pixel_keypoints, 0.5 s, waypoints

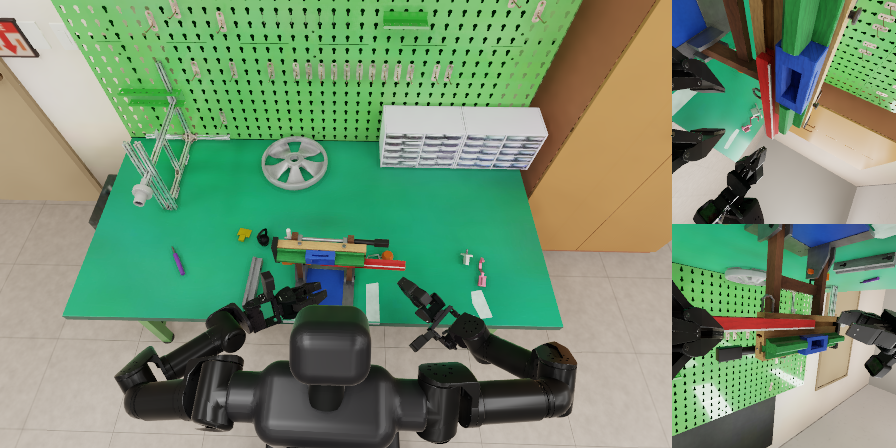R 212 186 1306, -71 -66 24, 5 -39 -92, 0. L -49 211 1309, 89 -33 33, 45 41 -80, 39. Camera 1428, 0 -54 -84

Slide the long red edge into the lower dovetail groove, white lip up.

R608591519575566523575561525 L450621500490607497480590503
